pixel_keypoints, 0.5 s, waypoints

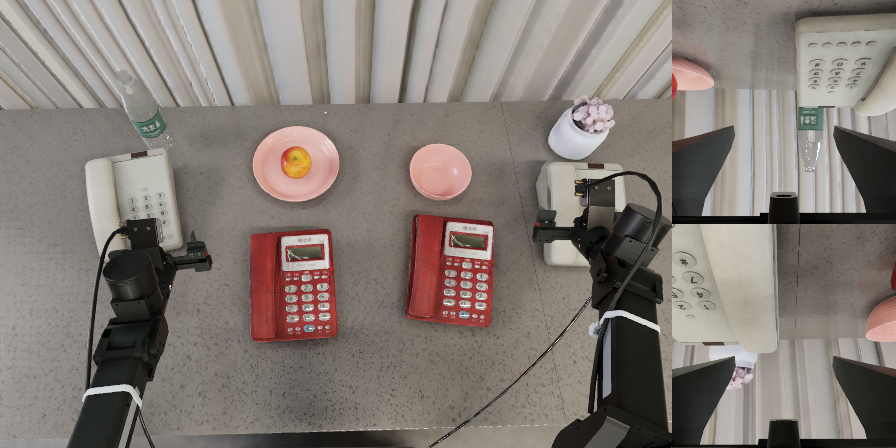R 424 -21 842, 1 -47 88, -100 -2 -1, 84. L -301 29 819, -9 -58 81, -99 11 -4, 84. Camera 892, 1 -39 -92

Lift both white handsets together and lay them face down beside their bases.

R775483528766455533712453532 L316548512302500517359489520
